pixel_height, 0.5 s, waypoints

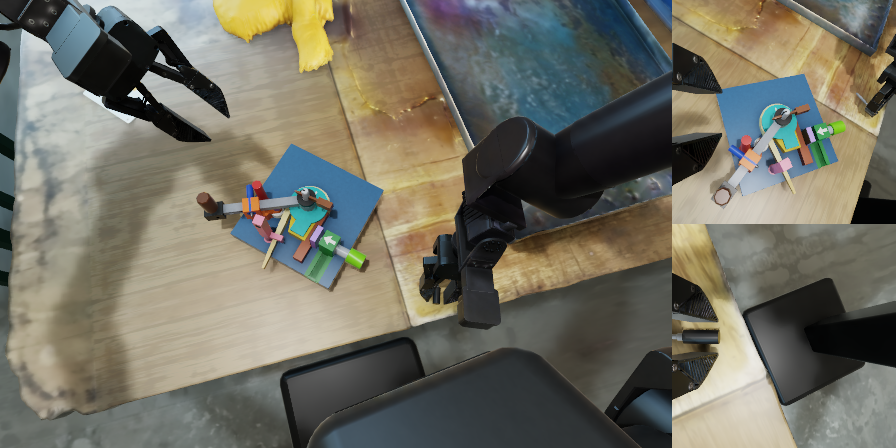R 190 693 92, -5 96 -28, -99 -1 14, 28. L -173 435 294, 47 88 -2, -65 33 -68, 37. Camera 709, 0 95 32, 100 0 0

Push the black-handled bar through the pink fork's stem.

R439295018499500500472 L210121274500500500501
